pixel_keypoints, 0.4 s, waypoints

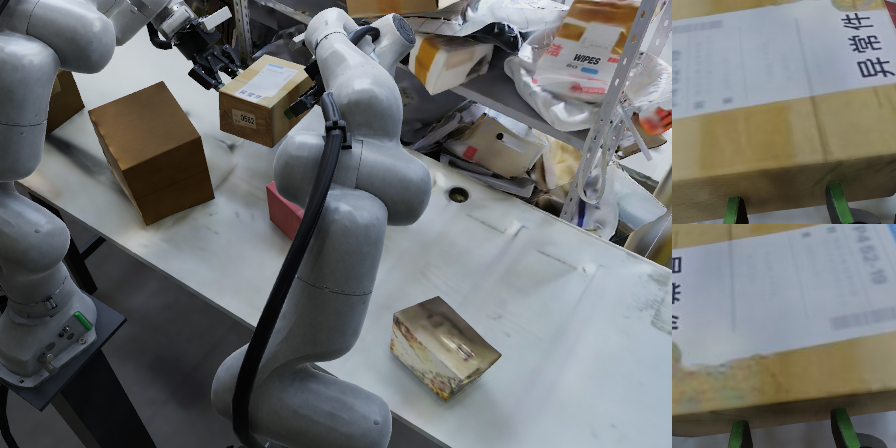R -91 -256 1550, -64 33 69, 46 -56 69, 51. L -231 -308 1601, 65 74 17, -46 56 -69, 51. Camera 1260, 0 -61 -79

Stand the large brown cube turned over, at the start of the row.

R479304535442348542457326535 L370253531396324533415299531
